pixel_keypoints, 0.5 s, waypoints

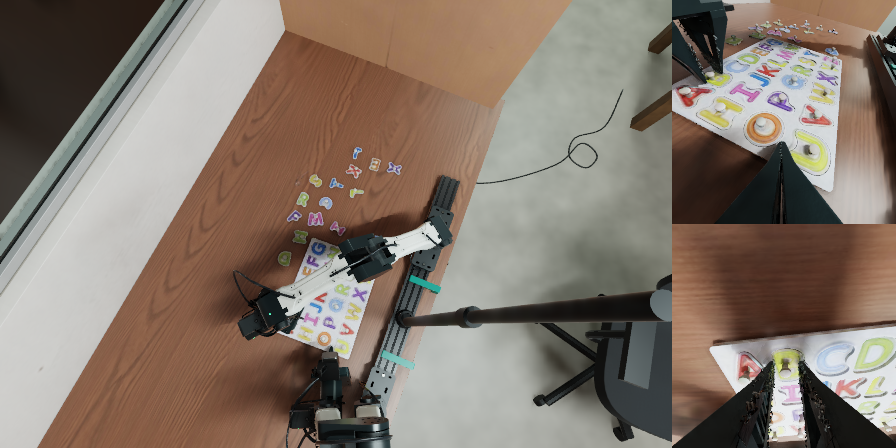R -128 260 1065, 4 25 97, 41 -89 21, 25. L -12 361 1036, 1 -71 71, 99 -10 -10, 0. Camera 1115, 0 -29 -96

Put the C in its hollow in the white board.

R451609435446629437461605444 L495756505500694513493695513
